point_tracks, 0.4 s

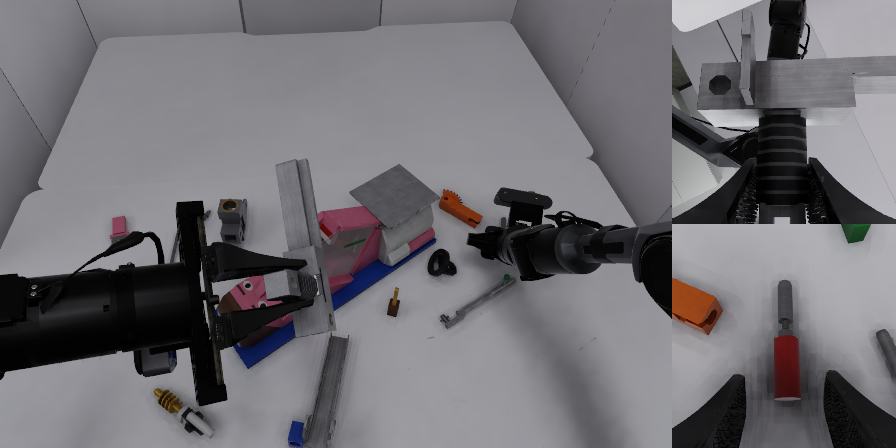R 300 35 828, 16 -1 99, 97 19 -16, 42. L -36 49 370, 92 -8 39, -18 -96 22, 24. Camera 688, 0 -64 -77
0: (520.2, 247.5, 0.710)
1: (487.2, 240.1, 0.833)
2: (523.0, 246.9, 0.823)
10: (125.7, 309.2, 0.323)
11: (286.8, 259.2, 0.374)
12: (295.5, 313.7, 0.365)

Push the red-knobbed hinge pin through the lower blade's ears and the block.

0: (518.3, 246.5, 0.724)
1: (486.0, 239.3, 0.847)
2: (521.5, 246.0, 0.837)
10: (125.9, 309.4, 0.323)
11: (289.2, 273.9, 0.372)
12: (293.2, 298.8, 0.368)
